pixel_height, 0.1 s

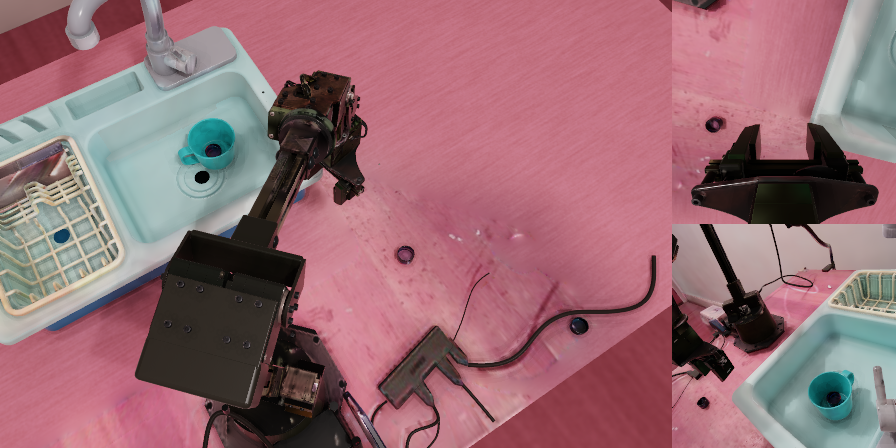R -8 605 333, -1 100 -2, -71 0 70, 41. Camera 723, 0 91 41, 100 0 0

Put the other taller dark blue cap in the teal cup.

R357198106500498500501
